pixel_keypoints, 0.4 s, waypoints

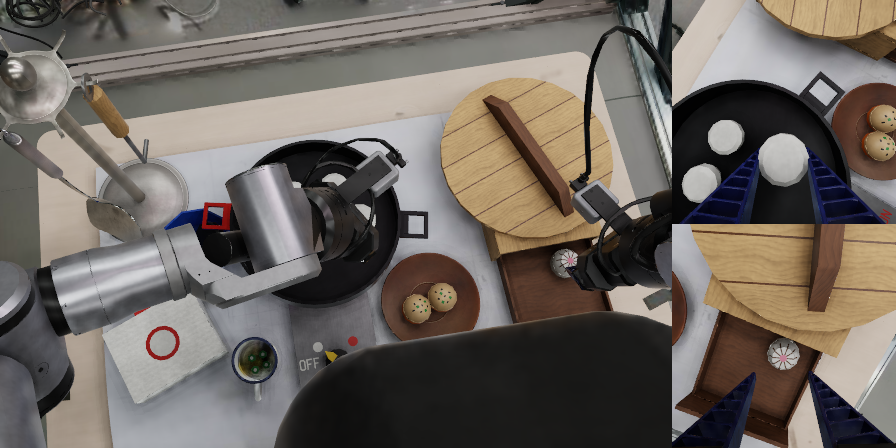R 364 50 877, -15 6 99, 82 -54 16, 55. L 36 -6 868, 38 -8 92, 64 74 -21, 45. Camera 967, 0 -27 -96

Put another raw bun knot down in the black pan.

R786554537717576532757532532 L492517554527513553519498542
